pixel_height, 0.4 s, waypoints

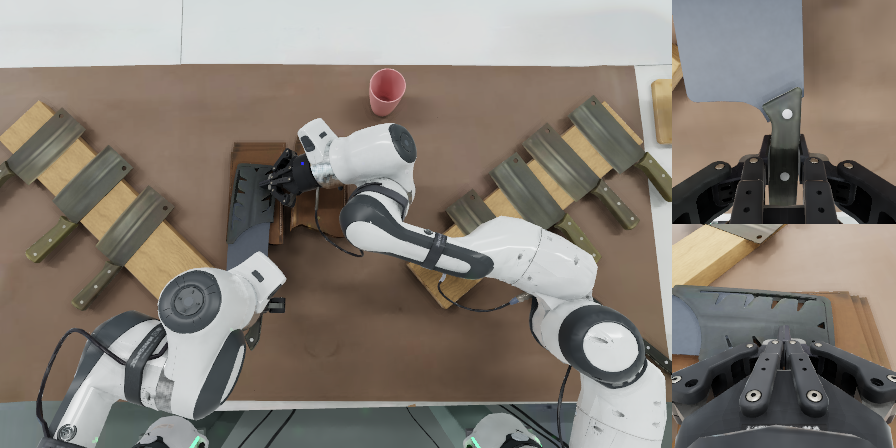R -157 797 183, -79 61 -7, 2 14 99, 1. L -160 756 -77, 1 99 -12, 100 -1 -1, 24. Camera 860, 0 99 12, 100 0 0

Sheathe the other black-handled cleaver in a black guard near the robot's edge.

R267188061500497499499 L258285094500503500476
